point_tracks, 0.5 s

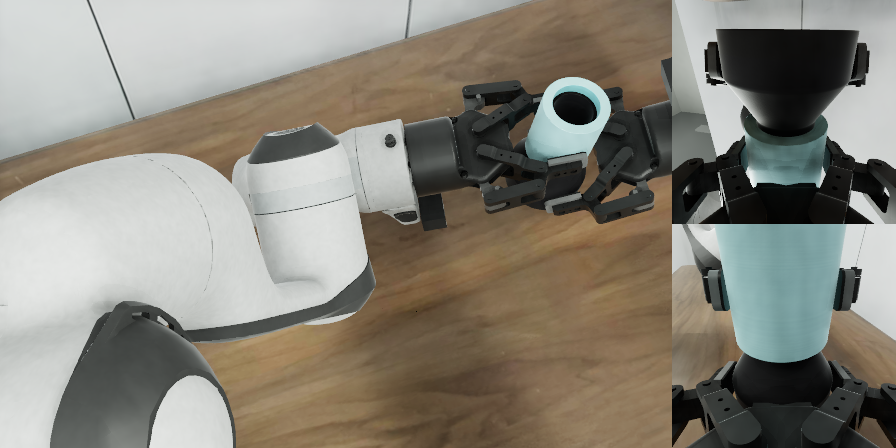R 224 -59 859, -93 23 27, -10 -90 43, 79. L 226 -91 791, 97 -18 -15, -10 -90 43, 60. Camera 827, 0 -46 -89
0: (661.9, 139.8, 0.826)
1: (554.8, 210.1, 0.838)
2: (535.4, 129.9, 0.880)
10: (444.0, 154.8, 0.809)
11: (556.1, 98.3, 0.809)
12: (573.8, 166.8, 0.774)

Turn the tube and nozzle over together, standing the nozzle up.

0: (661.4, 139.1, 0.826)
1: (551.1, 193.7, 0.844)
2: (538.8, 147.0, 0.871)
10: (444.9, 156.3, 0.811)
11: (553.6, 90.3, 0.817)
12: (577.7, 178.2, 0.769)
